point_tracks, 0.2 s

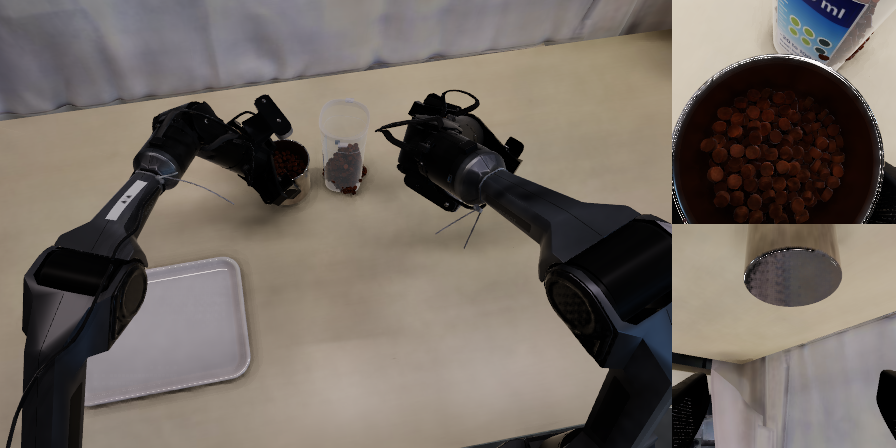R 203 -132 799, 45 -23 86, -79 -55 27, 99. L -92 -85 902, 45 17 88, 51 76 -41, 79. Camera 819, 0 -46 -89
0: (453.1, 141.3, 0.696)
1: (511.2, 154.3, 0.783)
2: (440.8, 113.3, 0.816)
10: (235.9, 151.7, 0.797)
11: (294.8, 194.7, 0.882)
12: (266.4, 151.4, 0.923)

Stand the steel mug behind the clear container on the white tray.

0: (453.2, 141.3, 0.696)
1: (511.4, 154.4, 0.783)
2: (440.8, 113.2, 0.816)
10: (218.8, 146.5, 0.751)
11: (280.0, 186.0, 0.841)
12: (256.0, 149.5, 0.872)
